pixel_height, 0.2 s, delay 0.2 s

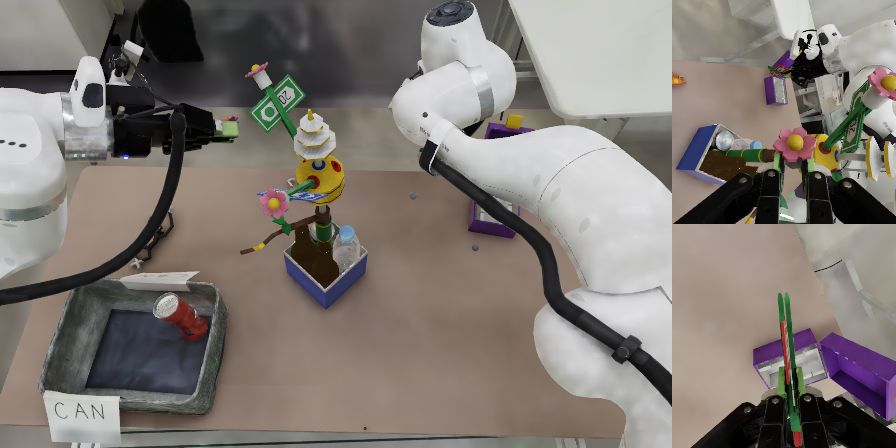R 245 775 638, 23 97 5, 42 -14 90, 9. L -163 557 495, 86 40 33, 49 -83 -26, 19. Camera 952, 0 86 51, 100 0 0

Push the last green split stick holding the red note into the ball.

R445151178505502517491 L246115383511505494482
